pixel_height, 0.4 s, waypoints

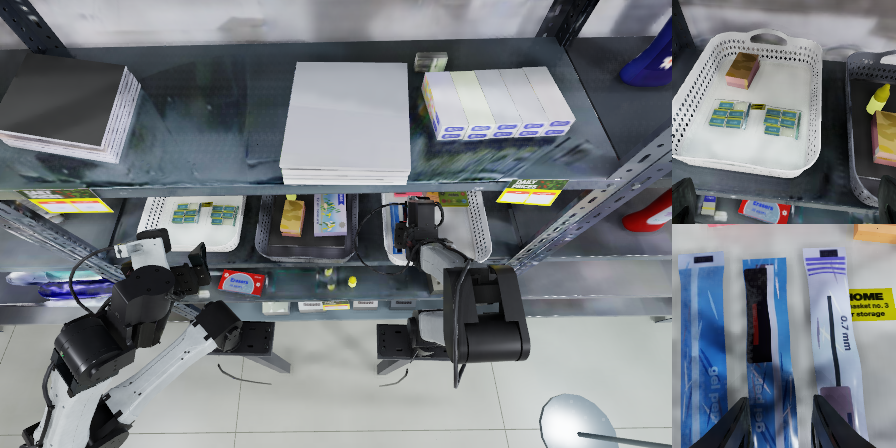R 191 838 411, 6 80 60, 100 -2 -7, 31. L -315 601 252, -9 45 89, 99 -4 12, 89. Camera 1241, -1 89 46, 100 2 0

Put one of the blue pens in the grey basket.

R409226413504500502499 L178252640500500500500
